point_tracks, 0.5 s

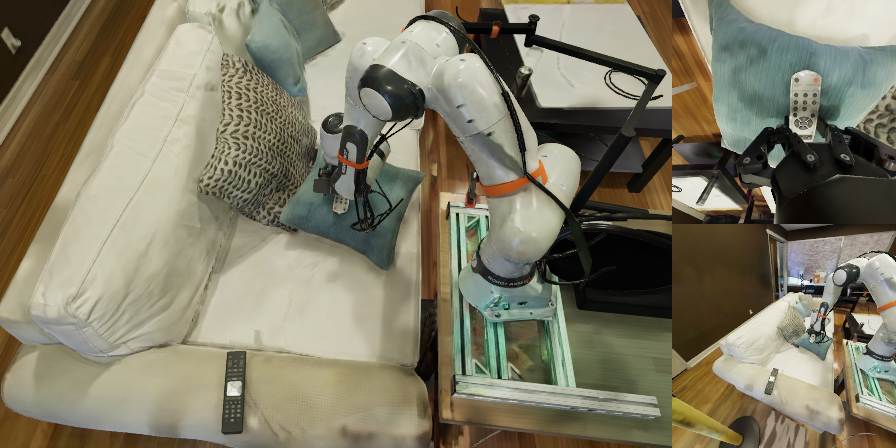R 24 -108 1474, 7 40 92, -98 -12 13, 47. Camera 1486, 0 -56 -83
0: (341.2, 168.9, 1.364)
1: (354.5, 189.8, 1.470)
2: (332.9, 187.4, 1.479)

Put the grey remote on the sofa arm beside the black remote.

0: (333.2, 171.2, 1.257)
1: (339.9, 195.0, 1.362)
2: (330.7, 194.1, 1.365)
